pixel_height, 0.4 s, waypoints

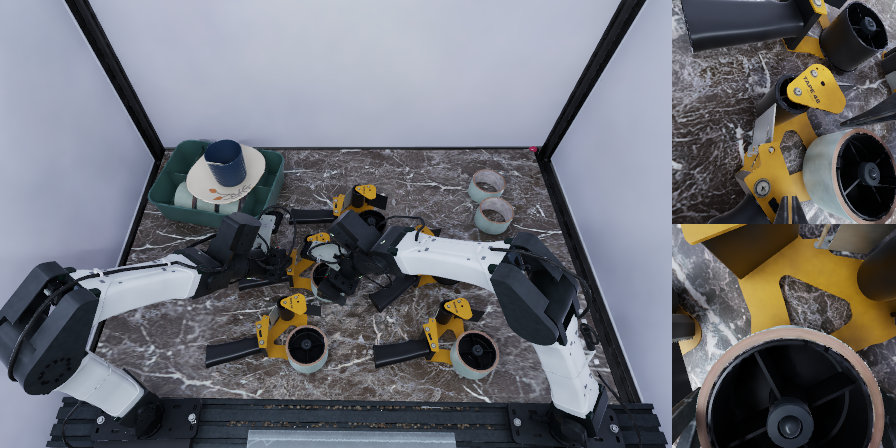R -30 814 415, -50 85 17, 38 4 92, 94. L -124 776 437, 54 71 45, 84 -41 -36, 2. Camera 860, -2 82 57, 100 2 0

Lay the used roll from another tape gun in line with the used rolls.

R330279043500500500474 L288264076498499502500
